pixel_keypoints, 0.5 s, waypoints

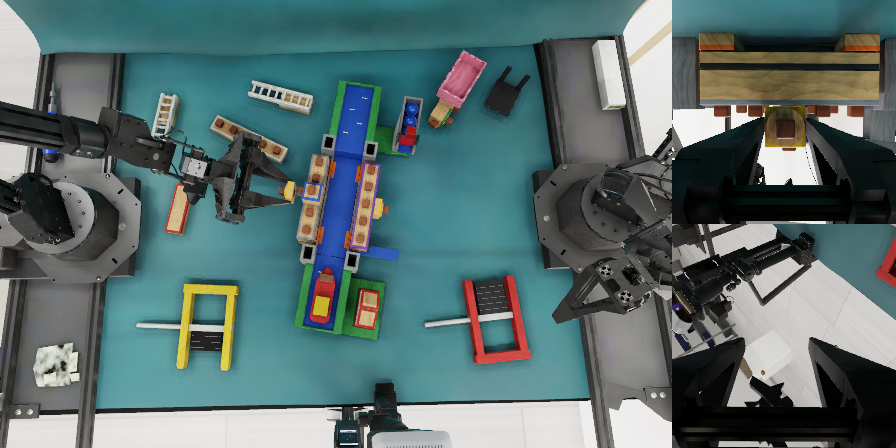R 292 107 528, -67 56 49, 64 9 77, 48. L -94 -59 745, 86 24 46, 16 -97 20, 30. Camera 800, 0 -21 -98

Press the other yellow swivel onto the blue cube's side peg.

R833554500726631496738625503 L382418499450433497447463501
